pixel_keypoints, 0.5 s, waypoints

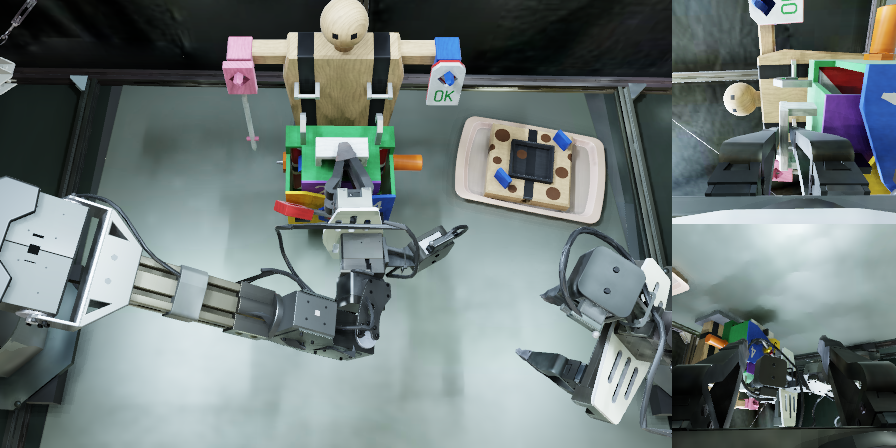R 210 107 615, -56 0 83, -51 79 -34, 60. L 10 -84 696, 0 -92 39, -4 39 92, 8. Camera 808, 0 -40 -92

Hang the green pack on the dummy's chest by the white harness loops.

R815681499716602501684705499 L510528493509390485510378495
